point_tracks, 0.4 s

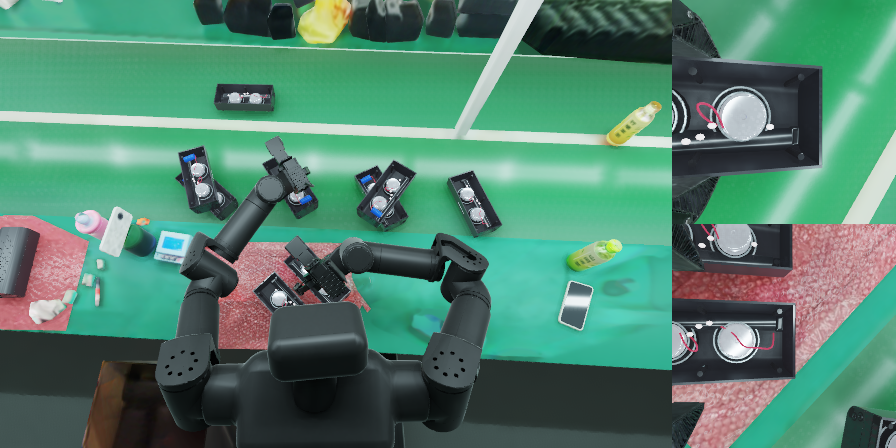R -68 145 1159, -22 8 97, 72 -66 21, 108. L -160 -142 1275, -19 -3 98, 85 -51 15, 92. Camera 1244, -2 -34 -94
0: (320.7, 273.0, 1.042)
1: (298.5, 285.7, 1.145)
2: (328.9, 257.2, 1.173)
10: (291.3, 178.9, 1.157)
11: (302.9, 173.8, 1.283)
12: (274.1, 190.2, 1.266)

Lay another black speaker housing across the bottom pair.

0: (335.7, 267.0, 1.048)
1: (312.2, 279.2, 1.153)
2: (343.1, 251.8, 1.178)
10: (289.4, 184.9, 1.139)
11: (298.1, 182.4, 1.261)
12: (278.7, 191.0, 1.253)
